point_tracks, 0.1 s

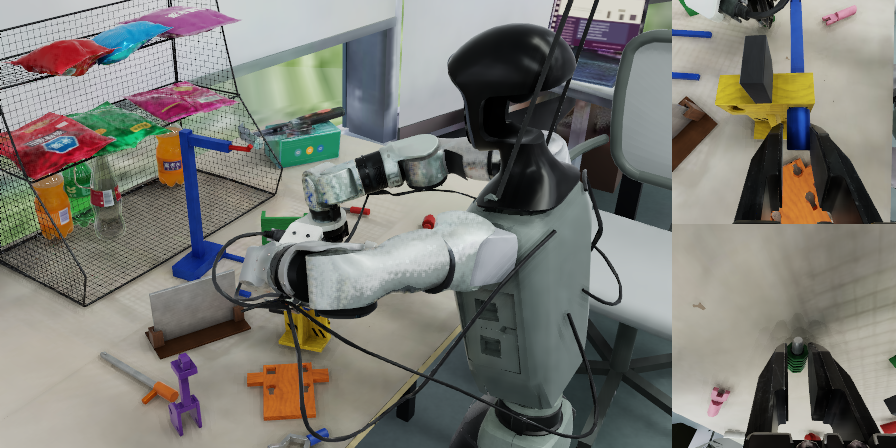R -3 75 1279, 12 84 54, -55 -40 74, 15. L -38 108 1050, 26 32 91, 93 17 -33, 17. Camera 710, 0 -87 -49
0: (325.8, 208.7, 1.215)
1: (340.1, 271.7, 1.266)
2: (329.0, 262.8, 1.292)
10: (281.4, 278.4, 0.941)
11: (321.1, 302.2, 1.044)
12: (297.4, 296.8, 1.056)

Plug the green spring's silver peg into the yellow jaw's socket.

0: (325.6, 209.7, 1.218)
1: (337.2, 269.6, 1.278)
2: (331.0, 264.4, 1.292)
10: (281.3, 278.3, 0.941)
11: (315.5, 301.0, 1.047)
12: (302.7, 298.1, 1.053)
